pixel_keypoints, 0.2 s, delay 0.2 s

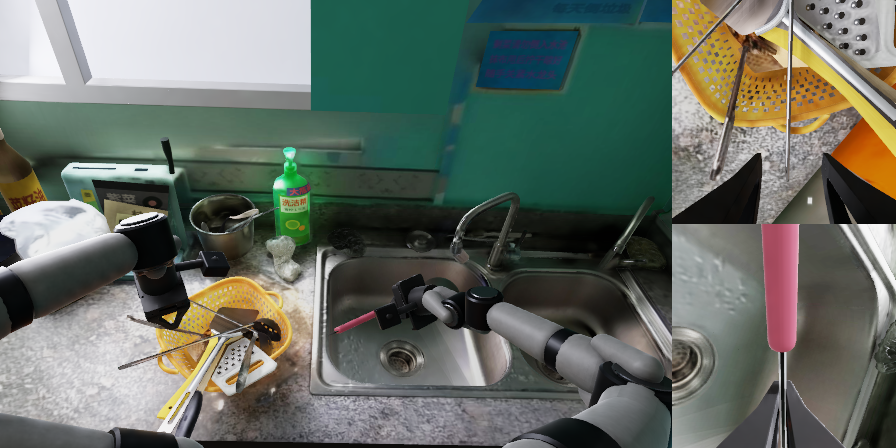R 124 181 1000, -50 25 83, -33 -94 8, 4. L -283 156 772, -6 73 68, 47 62 -63, 37. Camera 978, 3 -76 -65

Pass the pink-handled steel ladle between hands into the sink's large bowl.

R590646577566660575562651575 L303607488316686497309649489
